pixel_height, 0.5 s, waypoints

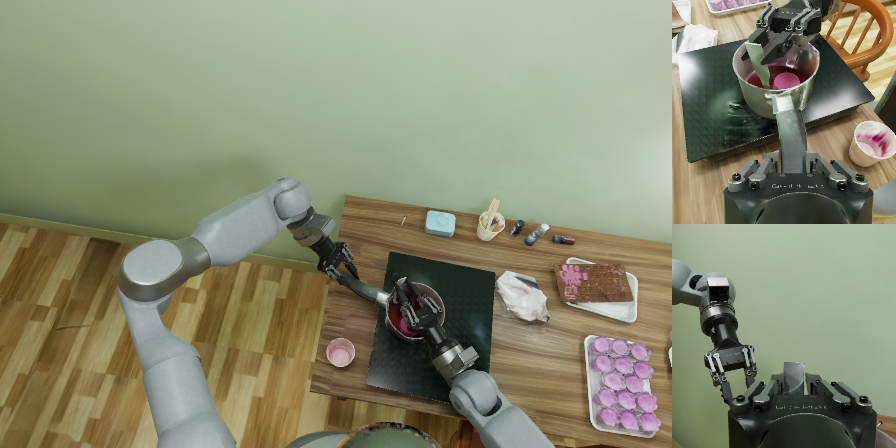R 167 1076 414, -48 -5 87, 86 14 49, 26. L 56 1137 436, 54 77 -36, -56 0 -83, 31. Camera 1288, 1 88 47, 100 -1 0

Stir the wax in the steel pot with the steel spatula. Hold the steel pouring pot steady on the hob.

R403279207496501502489 L354283151500500500493
